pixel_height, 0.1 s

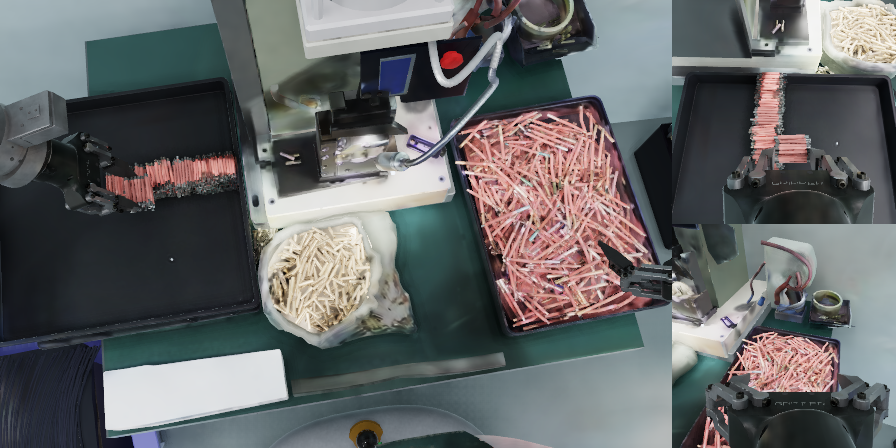R 359 843 265, -37 57 73, 90 0 45, 102. L -260 899 324, 42 90 7, 18 -1 -98, 40. Camera 1012, 0 95 30, 100 0 0

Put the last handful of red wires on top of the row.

L120184111501501500485
